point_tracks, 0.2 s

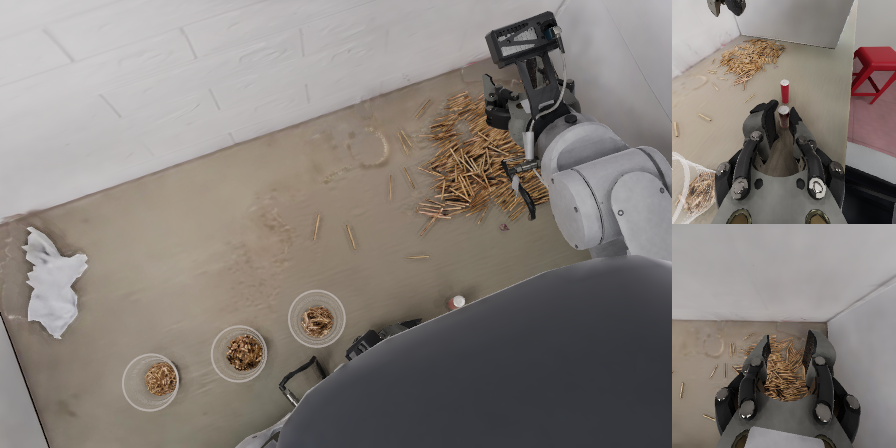R 199 -173 975, -26 -61 75, 94 -34 5, 46. L 101 130 978, 70 -62 35, 69 72 -11, 13. Camera 1024, 0 -16 -99
0: (554.0, 129.3, 0.885)
1: (480.7, 84.8, 0.973)
2: (533.2, 66.2, 0.977)
10: (350.9, 406.6, 0.936)
11: (431.9, 345.1, 0.976)
12: (412.4, 324.8, 0.979)

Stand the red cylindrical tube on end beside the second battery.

0: (553.9, 129.5, 0.885)
1: (481.1, 84.8, 0.974)
2: (532.6, 66.6, 0.977)
10: (351.9, 406.1, 0.938)
11: (431.6, 343.5, 0.978)
12: (414.3, 325.6, 0.981)
